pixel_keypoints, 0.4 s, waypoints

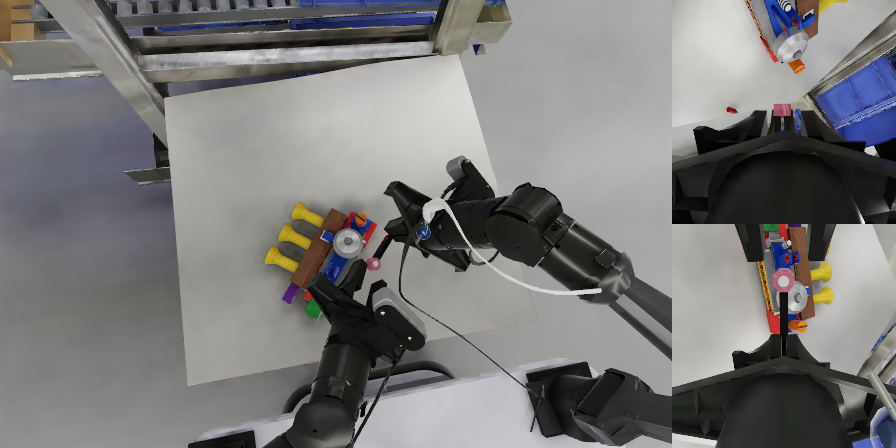R 91 10 639, -47 6 88, -67 -68 -31, 4. L 44 77 592, 25 -62 75, -66 -67 -33, 31. Camera 750, 1 -27 -96

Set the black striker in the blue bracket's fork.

R618503495564515494556502496 L516661545525545538545576535
